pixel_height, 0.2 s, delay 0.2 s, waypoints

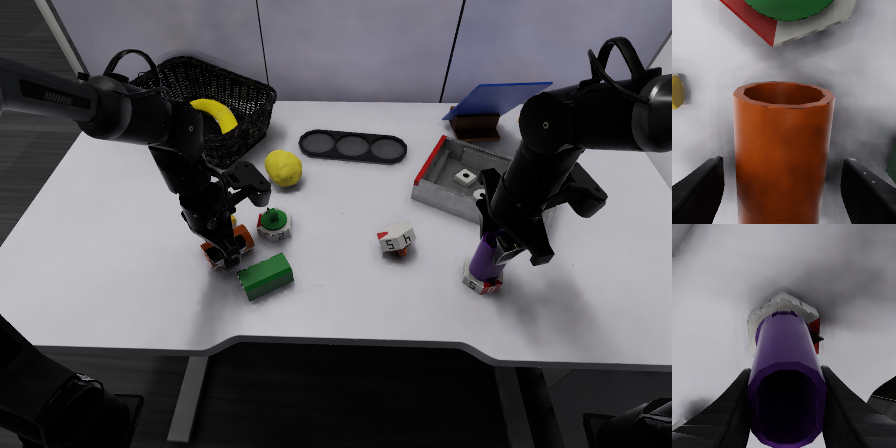R 220 447 325, 2 100 2, 23 1 -97, 34. L -187 511 367, -1 100 -1, 60 0 -80, 65. Camera 536, -1 77 63, 100 1 0

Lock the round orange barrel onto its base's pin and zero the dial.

R497245089499500500466 L222250023500500500495
